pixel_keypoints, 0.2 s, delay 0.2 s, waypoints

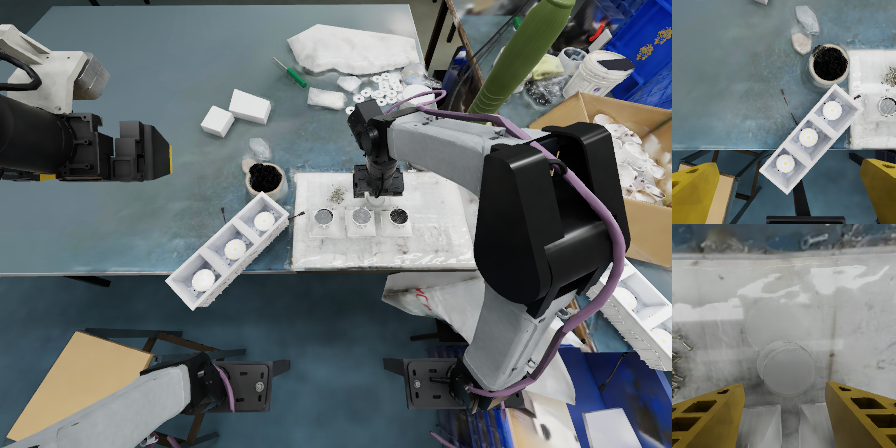R 97 -77 618, 8 25 96, 100 -4 -7, 54. L -276 -78 322, -2 -2 100, 100 -2 2, 94. Camera 556, 0 -44 -90

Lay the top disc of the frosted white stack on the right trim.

R544425522523458518555456517 L162360499332408500238410500
